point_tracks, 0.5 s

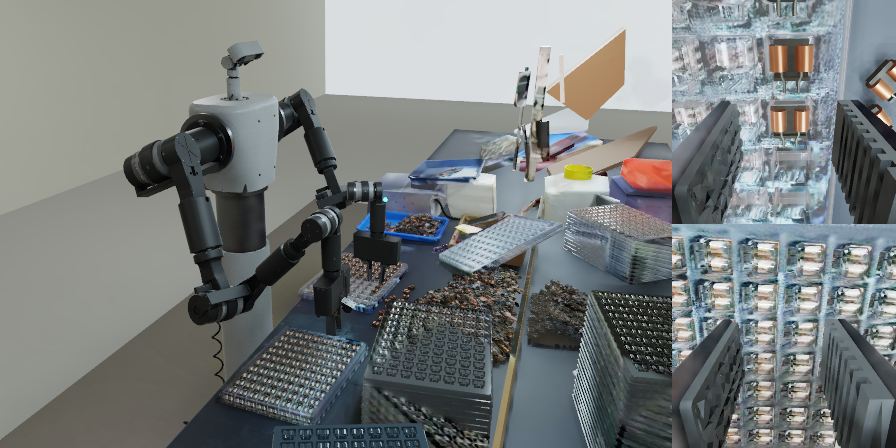R -6 254 1495, 3 95 33, -35 31 -88, 28. L 124 168 1892, 0 94 34, 89 16 -42, 33. Camera 874, 0 -94 -34
0: (332.3, 282.5, 1.456)
1: (337.1, 322.5, 1.516)
2: (330.2, 331.7, 1.474)
10: (377.0, 242.1, 1.851)
11: (383.7, 279.5, 1.881)
12: (368.2, 276.2, 1.903)

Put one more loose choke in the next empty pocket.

0: (332.4, 282.4, 1.456)
1: (337.1, 322.5, 1.516)
2: (330.3, 331.5, 1.474)
10: (400.5, 224.3, 1.967)
11: (405.7, 260.1, 1.995)
12: (391.0, 257.0, 2.018)
